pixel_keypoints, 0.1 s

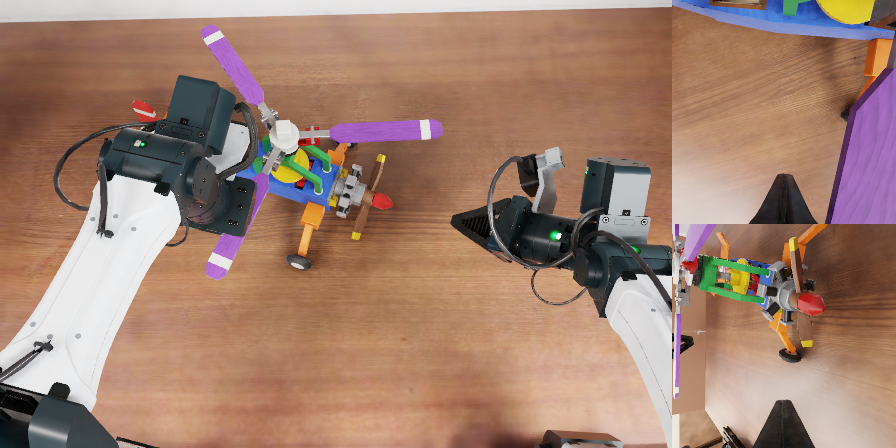R 158 -3 782, -77 -19 61, 55 29 79, 0. L -140 -16 789, 6 14 99, 97 22 -9, 0. Camera 904, -1 -36 -93

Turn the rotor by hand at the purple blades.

R720526500623493500629499500 L371468477407492480392485481
